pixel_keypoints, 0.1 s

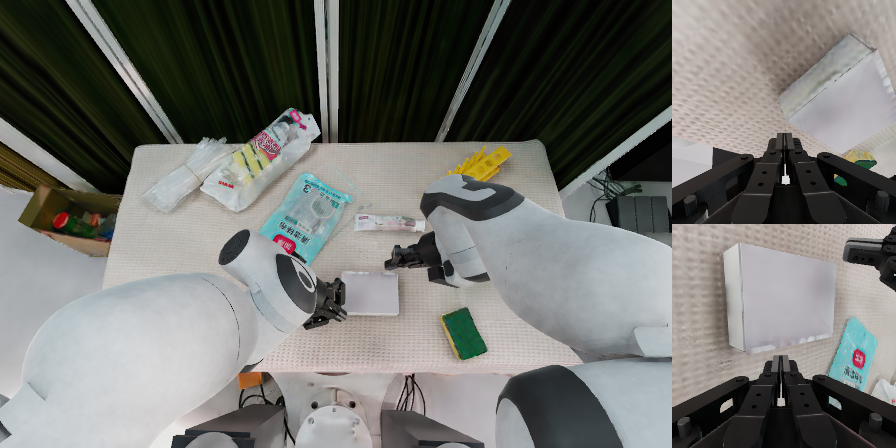R 131 94 842, -62 33 71, -79 -25 -57, 1. L 8 200 799, 52 50 69, 65 -76 6, 1. Camera 884, 1 -38 -92

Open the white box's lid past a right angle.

R590531509552555506548552510 L476619489509640492504647495
